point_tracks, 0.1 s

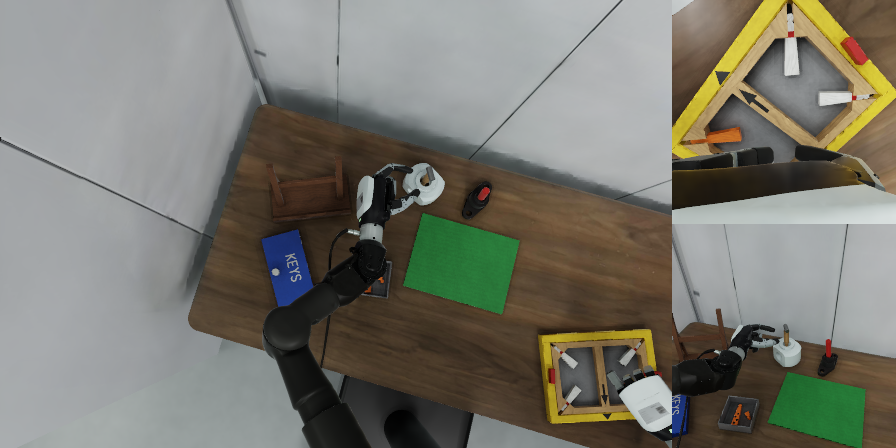R 615 341 1078, 0 5 100, -70 -72 3, 19, tips -54 133 169, -50 170 166, -38 120 98, -57 127 97, -78 130 93. L 172 -96 1128, 95 -31 7, -31 -95 7, 36, tips 63 123 172, 58 181 164, 42 123 105, 60 125 99, 80 126 100. Camera 1218, 0 -15 -99
0: (656.1, 398.1, 0.958)
1: (626.6, 387.9, 1.077)
2: (613.9, 375.0, 1.078)
3: (-0.054, 0.133, 0.169)
4: (-0.050, 0.170, 0.166)
5: (-0.038, 0.120, 0.098)
6: (-0.057, 0.127, 0.097)
7: (-0.078, 0.130, 0.093)
10: (361.9, 197.6, 1.119)
11: (408.0, 169.9, 1.130)
12: (416.0, 193.3, 1.126)
13: (0.063, 0.123, 0.172)
14: (0.058, 0.181, 0.164)
15: (0.042, 0.123, 0.105)
16: (0.060, 0.125, 0.099)
17: (0.080, 0.126, 0.100)

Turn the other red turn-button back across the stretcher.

0: (647.7, 399.8, 0.958)
1: (617.5, 386.7, 1.079)
2: (601.4, 374.5, 1.077)
10: (361.9, 197.6, 1.119)
11: (407.8, 169.1, 1.130)
12: (416.3, 194.2, 1.125)
14: (0.058, 0.180, 0.164)
